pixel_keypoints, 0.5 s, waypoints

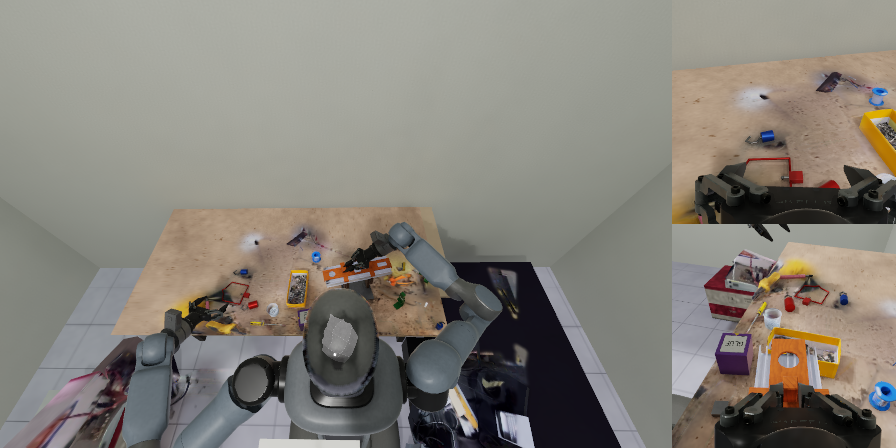R 36 196 1180, -73 53 42, -20 -77 61, 16. L -484 310 1124, 24 -26 93, 96 20 -19, 103. Camera 1254, -3 -62 -78

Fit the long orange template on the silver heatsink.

R530549502510577498507562506 L362638500396619500370607500
